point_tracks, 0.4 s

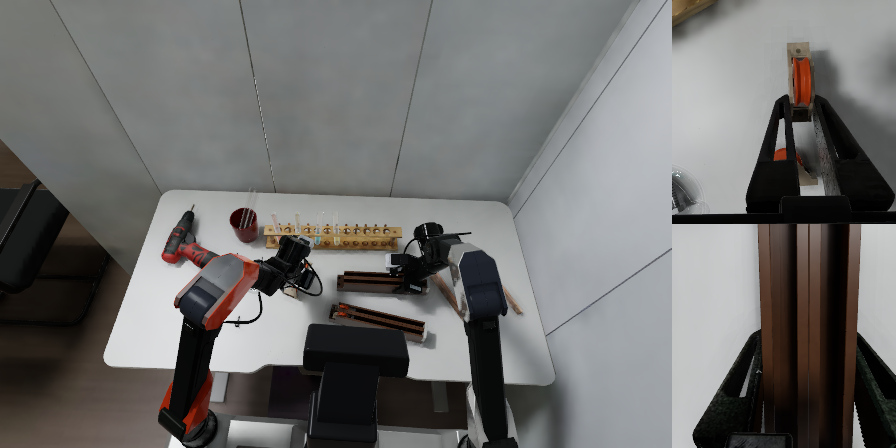R 171 171 1110, -52 46 72, 5 -83 56, 42. L -93 136 1098, 24 4 97, 89 39 -24, 13. Camera 1042, 1 -56 -83
0: (423.6, 267.4, 1.023)
1: (395.8, 293.1, 1.092)
2: (394.9, 273.5, 1.127)
10: (287.9, 275.3, 0.982)
11: (308.3, 274.0, 1.094)
12: (298.3, 269.1, 1.102)

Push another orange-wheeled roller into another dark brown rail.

0: (423.6, 271.1, 1.016)
1: (395.3, 289.9, 1.097)
2: (395.0, 283.5, 1.108)
10: (284.8, 272.6, 0.982)
11: (308.8, 274.9, 1.088)
12: (303.9, 270.5, 1.095)
